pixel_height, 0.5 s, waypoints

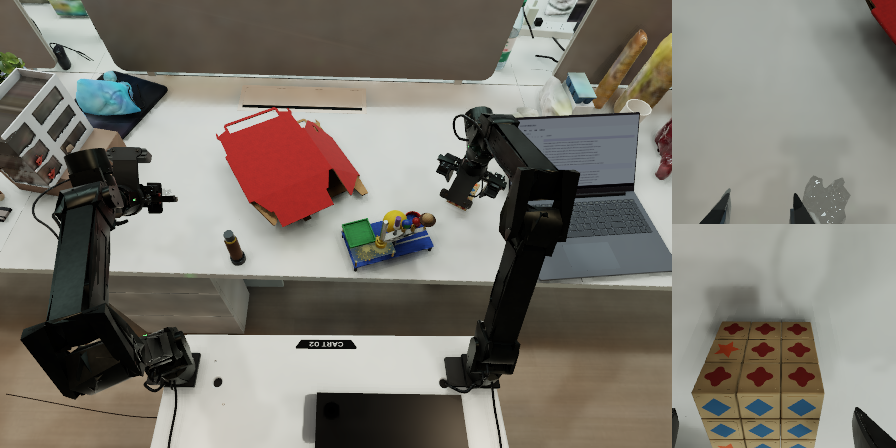R 342 806 615, 9 98 15, -84 0 54, 85. L -383 696 496, 1 77 64, 100 -1 -1, 30. Camera 869, 1 85 53, 100 -2 0

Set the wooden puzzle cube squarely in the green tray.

R464190043500501500501 L151197173500500500501
